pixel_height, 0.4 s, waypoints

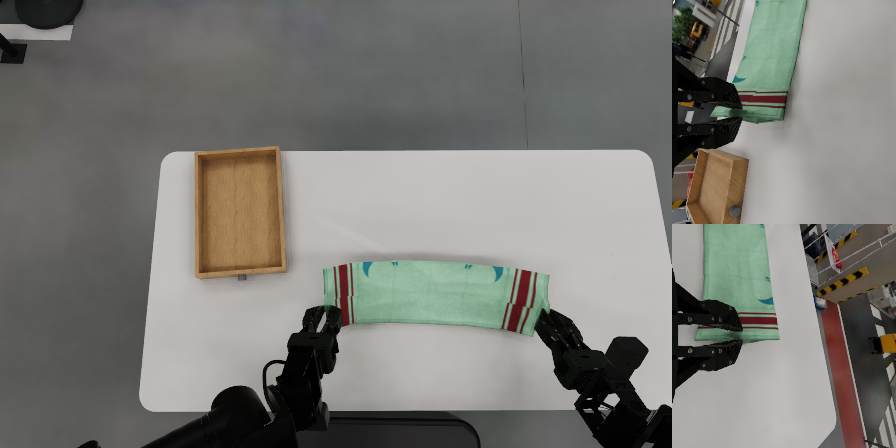R 432 1007 75, -12 64 76, 98 20 -1, 11. L -19 1003 87, 18 75 63, -98 21 2, 11. Camera 1099, 0 97 26, 100 0 0

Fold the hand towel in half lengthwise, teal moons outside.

R531293032466494496489 L331289032465507505489
